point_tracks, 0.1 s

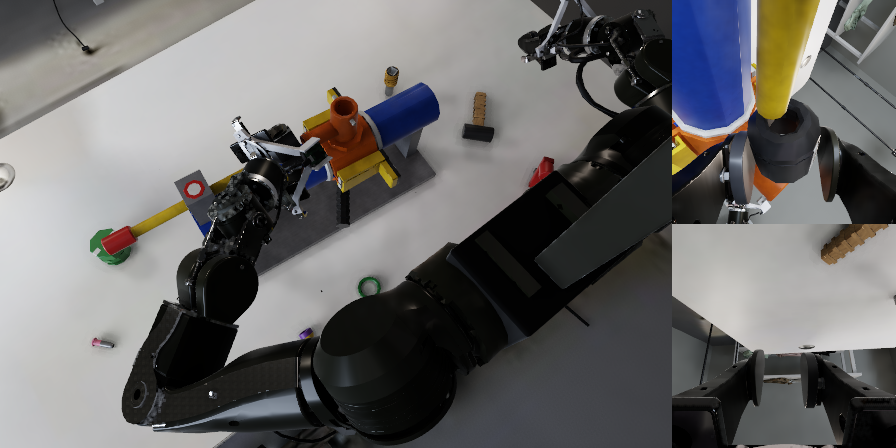R 369 -346 887, -35 -40 85, -89 41 -17, 35. L -71 -121 708, 23 -62 75, -49 -74 -46, 43. Camera 852, 0 -37 -93
0: (583.6, 44.5, 0.786)
1: (545.0, 34.3, 0.892)
2: (520.9, 44.4, 0.883)
10: (260.7, 188.4, 0.618)
11: (276.8, 125.7, 0.694)
12: (299.6, 160.2, 0.722)

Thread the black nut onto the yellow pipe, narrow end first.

0: (583.6, 44.5, 0.786)
1: (544.9, 34.4, 0.892)
2: (520.9, 44.4, 0.883)
10: (261.3, 189.5, 0.619)
11: (280.3, 131.2, 0.698)
12: (298.0, 158.0, 0.721)
